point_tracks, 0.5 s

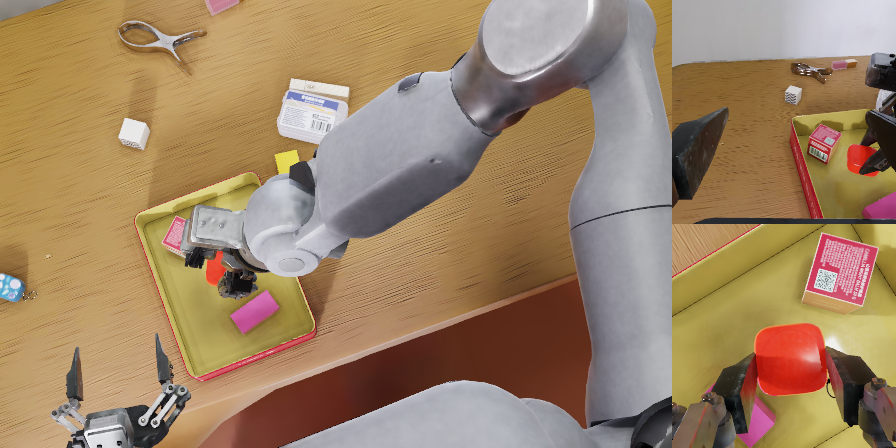R -147 57 1259, -34 20 92, 6 -97 23, 46. L -244 134 1074, -17 -86 48, 98 -18 3, 88. Camera 1299, 0 -23 -97
0: (246.8, 252.3, 1.149)
1: (221.4, 292.7, 1.251)
2: (226.0, 243.1, 1.267)
10: (124.6, 448.4, 1.017)
11: (165.4, 335.3, 1.076)
12: (69.6, 352.9, 1.073)

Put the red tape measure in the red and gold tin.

0: (244.2, 261.9, 1.175)
1: (220.8, 282.8, 1.283)
2: (222.7, 268.0, 1.288)
